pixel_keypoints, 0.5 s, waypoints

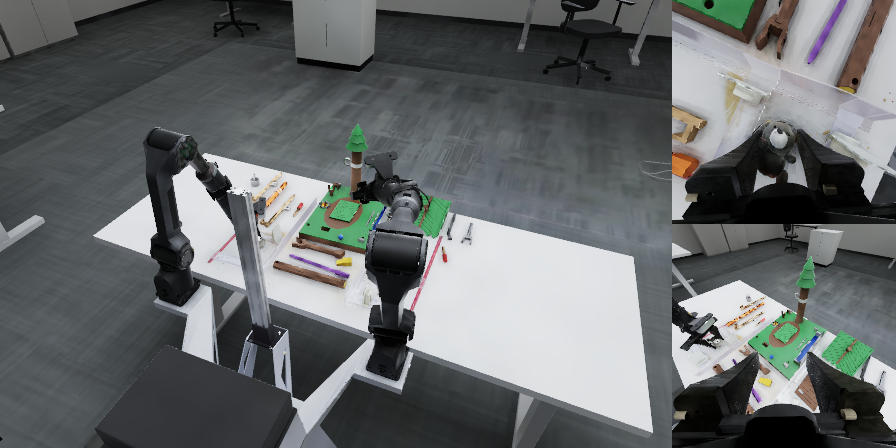R 95 -91 1159, -27 -8 96, 94 -22 25, 61. L -247 56 1380, 36 72 59, 5 62 -78, 43. Camera 926, -1 -78 -62

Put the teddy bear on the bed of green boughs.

R554448500523453501549445499 L391432422412482439412476416
